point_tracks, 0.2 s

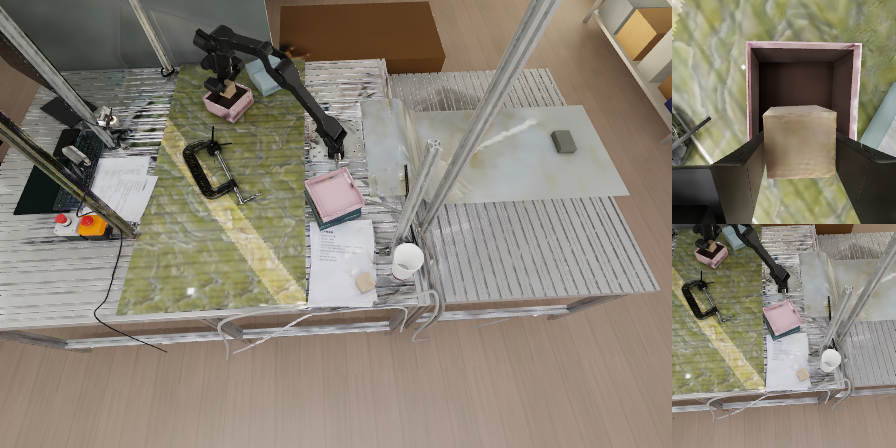R -447 -558 1351, -22 32 92, 48 -79 39, 45. Camera 1084, 0 -45 -89
0: (223.9, 64.9, 1.240)
1: (221.8, 92.4, 1.339)
2: (231.4, 82.4, 1.364)

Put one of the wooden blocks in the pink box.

0: (226.4, 62.0, 1.246)
1: (227.5, 85.9, 1.354)
2: (230.6, 82.9, 1.361)
